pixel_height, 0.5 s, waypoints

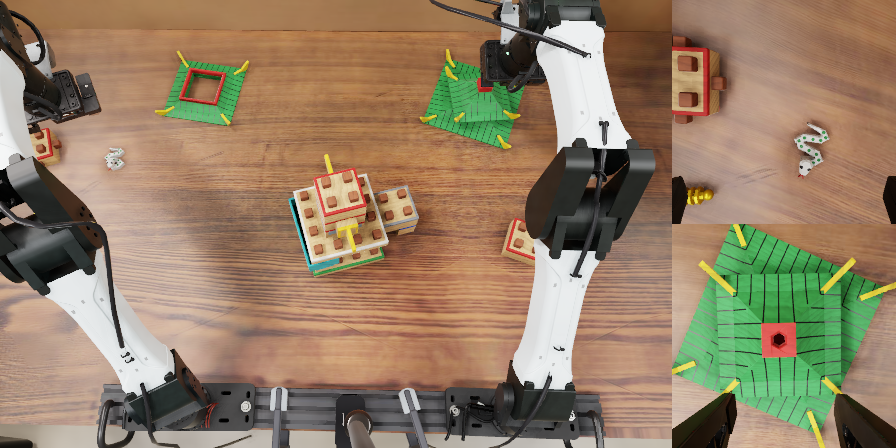R 279 710 552, 0 93 36, 100 -1 3, 47. L -460 696 464, -14 96 26, 92 4 38, 94. Camera 837, -1 93 36, 100 1 0

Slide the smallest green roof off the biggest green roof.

R499077126500500500499 L028130117509507497501
